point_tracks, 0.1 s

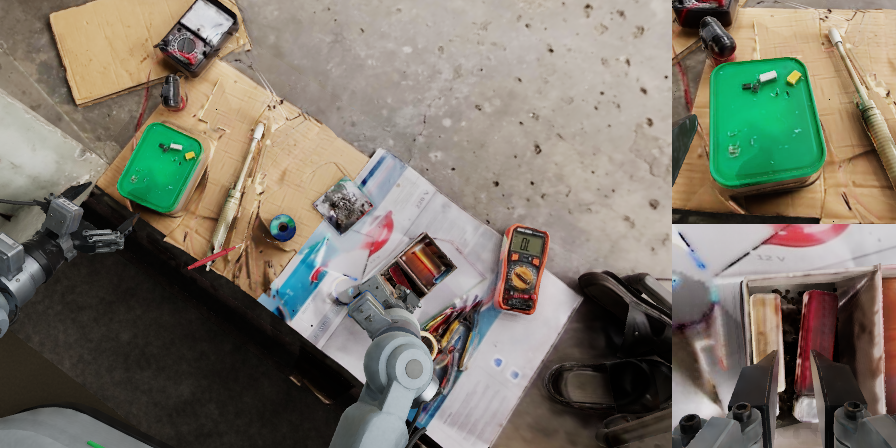R 112 126 1096, 9 -25 96, 74 -63 -24, 18. L -379 -46 992, 42 -58 70, 86 51 -10, 101. Camera 1198, 0 -19 -98
0: (395.4, 315.6, 0.981)
1: (387.4, 296.1, 1.101)
2: (402.6, 284.2, 1.092)
10: (63.5, 239.0, 0.908)
11: (144.9, 215.5, 0.987)
12: (87.3, 179.9, 0.998)

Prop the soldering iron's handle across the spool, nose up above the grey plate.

0: (395.6, 315.6, 0.976)
1: (387.4, 296.0, 1.096)
2: (402.6, 284.0, 1.087)
10: (71.2, 239.9, 0.915)
11: (149.0, 215.4, 0.994)
12: (95.8, 183.3, 1.005)
